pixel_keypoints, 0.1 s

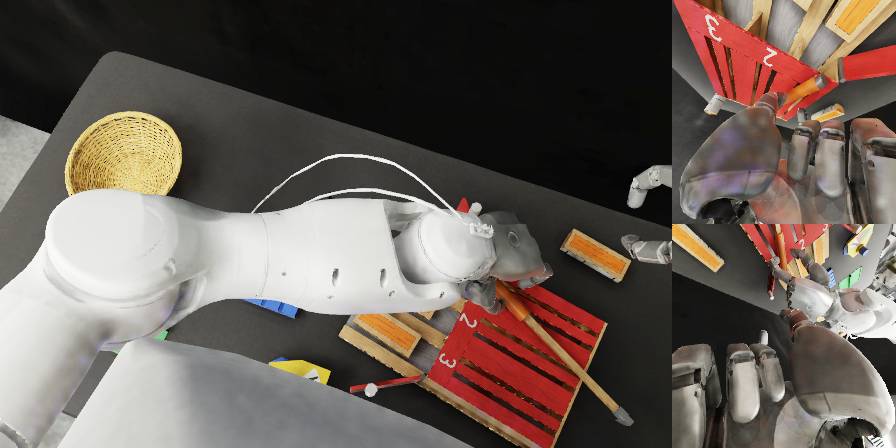R 330 -1 611, -33 22 92, -33 88 -33, 36, tips -46 -74 196, -43 -119 194, -21 -78 98, -2 -81 93, 17 -87 81. L 239 94 761, 19 49 85, 77 -61 18, 31, tips -46 79 195, -43 117 194, -19 78 100, 0 81 94, 19 84 83. Camera 842, 0 -36 -93

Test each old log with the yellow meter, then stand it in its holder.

R884454500801463501794535499t500500500i500501500 L685534474690574479662614477t500500500i500500500
